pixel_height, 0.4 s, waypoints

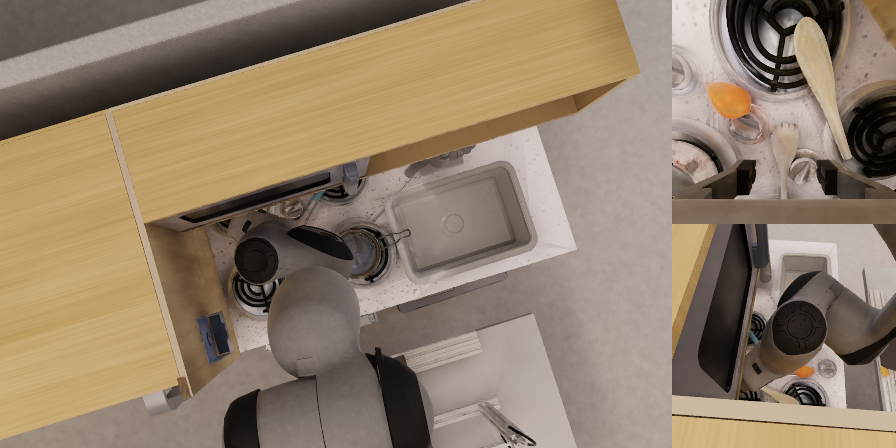R -85 1292 75, 12 97 20, -84 -1 54, 53. Camera 1348, 0 100 7, 100 0 0

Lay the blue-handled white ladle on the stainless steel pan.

R293233017492498497491
